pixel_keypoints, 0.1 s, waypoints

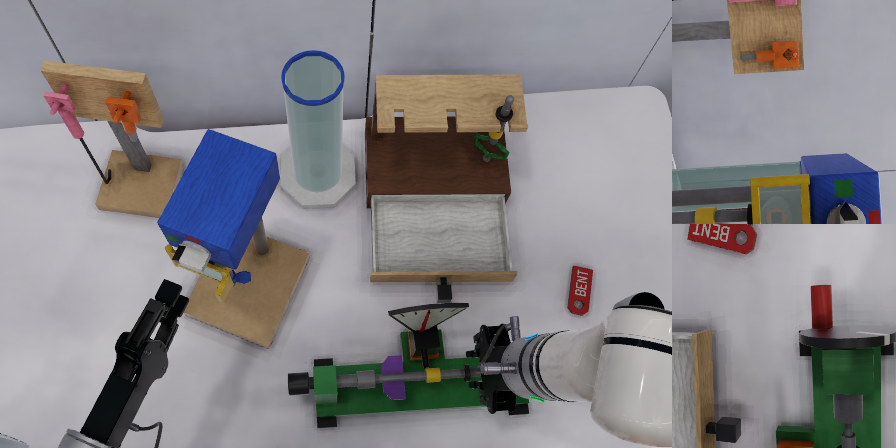R 160 162 809, -16 20 97, 6 98 -19, 26. L -156 74 684, 38 -85 37, 0 -40 -92, 29. Camera 914, 0 -39 -92

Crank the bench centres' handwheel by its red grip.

R763698486689670482694740481 L265825491321630488333653494
